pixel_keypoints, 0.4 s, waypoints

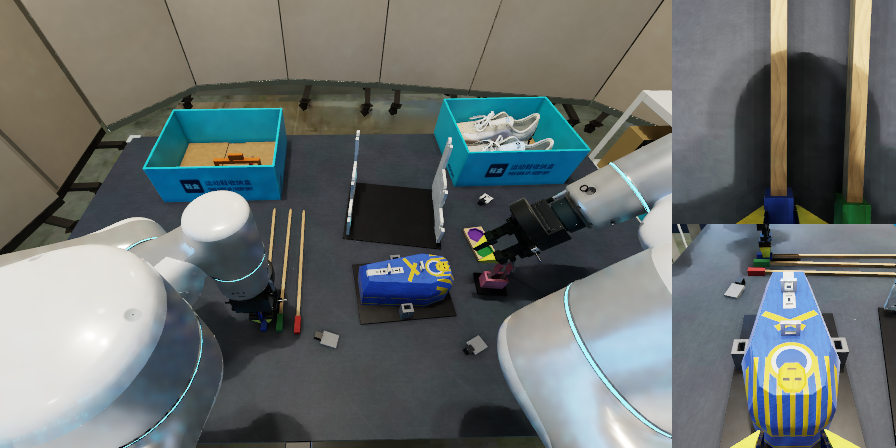R 325 66 689, -71 48 52, -9 -79 61, 30. L -171 228 734, 0 61 79, 100 -4 3, 14. Camera 736, 0 -61 -79

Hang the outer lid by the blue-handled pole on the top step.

R701506500650560497640528503 L412600461429634466419634467
